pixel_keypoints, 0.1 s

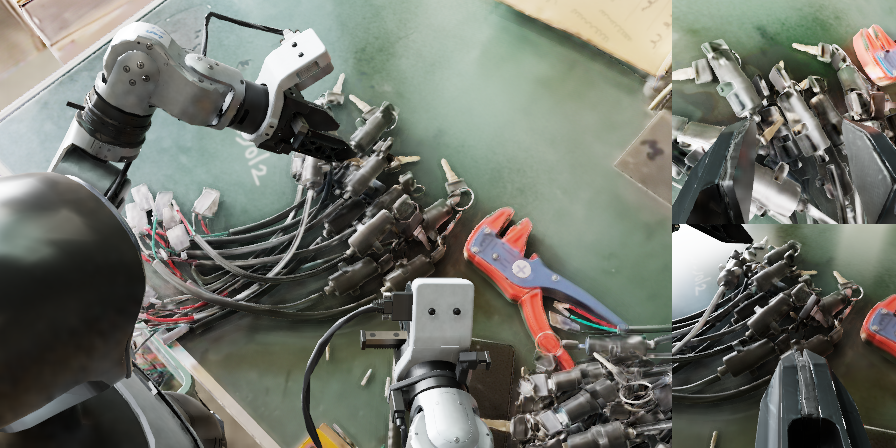R 73 64 707, -7 -62 78, 100 0 9, 0. L 3 -91 803, 78 20 59, 35 64 -68, 48. Camera 758, 0 -45 -90

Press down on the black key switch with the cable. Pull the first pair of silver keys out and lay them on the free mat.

R582724527549580524570578523 L434346491541423490520372488
